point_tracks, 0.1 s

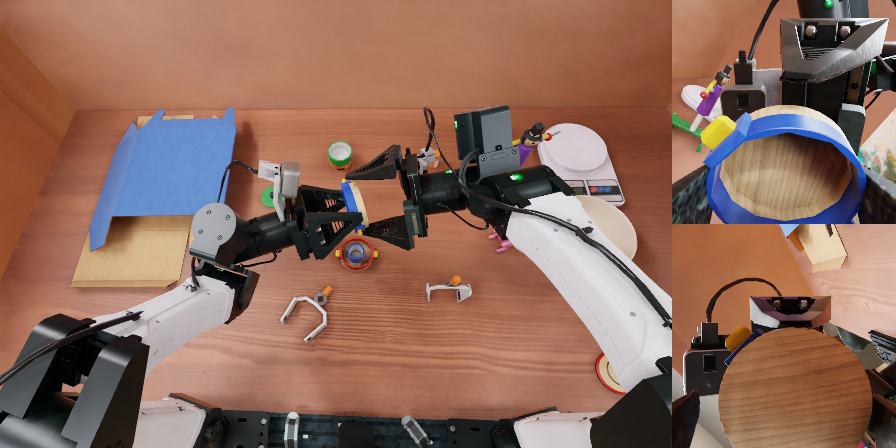R 36 -29 533, -95 13 29, 26 83 49, 88. L 19 -24 544, 95 -30 -1, 15 49 -86, 69. Camera 752, -4 -44 -90
0: (446.6, 191.5, 0.499)
1: (352.2, 170.4, 0.507)
2: (369.0, 234.4, 0.560)
10: (272.0, 232.5, 0.545)
11: (354.8, 222.6, 0.505)
12: (344.1, 195.4, 0.582)

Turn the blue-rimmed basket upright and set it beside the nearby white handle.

0: (481.5, 187.0, 0.489)
1: (385.0, 164.5, 0.499)
2: (398.8, 229.7, 0.554)
10: (275.4, 245.9, 0.539)
11: (359.6, 228.1, 0.523)
12: (343.3, 211.2, 0.594)
